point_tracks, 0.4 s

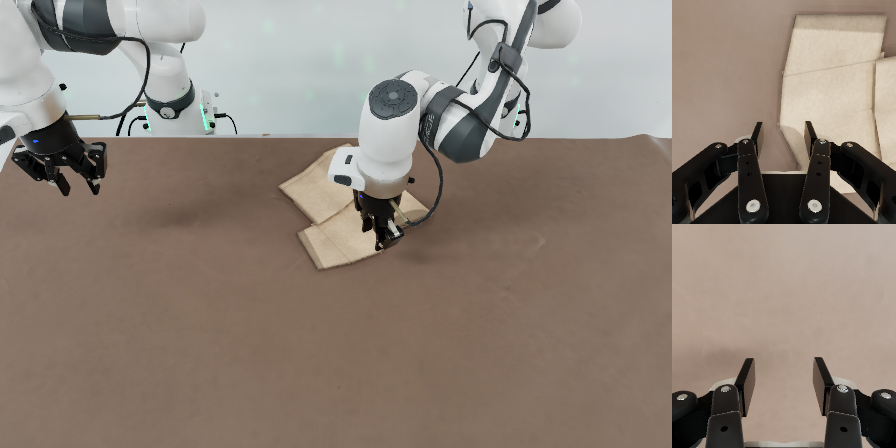R -432 -62 878, -2 60 80, -100 4 -5, 46. L 74 24 1002, -2 58 82, -47 -72 50, 46. Camera 877, 2 -60 -80
0: (50.1, 135.6, 0.781)
1: (100.4, 186.8, 0.880)
2: (60.3, 188.4, 0.876)
10: (379.3, 197.8, 0.904)
11: (365.5, 223.9, 1.019)
12: (383.0, 249.2, 0.985)

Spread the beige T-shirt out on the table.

0: (49.2, 136.1, 0.779)
1: (99.6, 187.5, 0.877)
2: (59.6, 188.9, 0.873)
10: (368.3, 203.9, 0.910)
11: (356.9, 230.4, 1.024)
12: (371.7, 256.1, 0.988)
